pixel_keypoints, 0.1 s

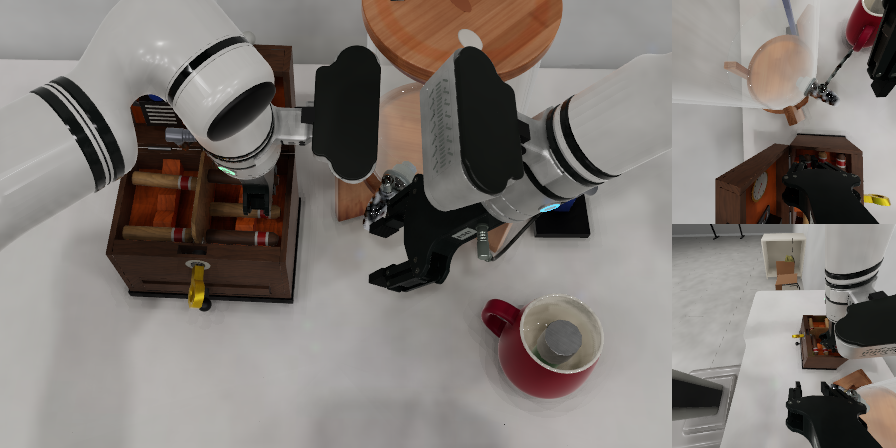R 43 23 645, -54 36 76, 3 -90 44, 40. L -69 -45 746, 1 14 99, -5 99 -14, 13. Camera 768, 0 -44 -90

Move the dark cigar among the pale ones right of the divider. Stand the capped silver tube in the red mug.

R647459500550591498551489501 L418397517432459515434417514
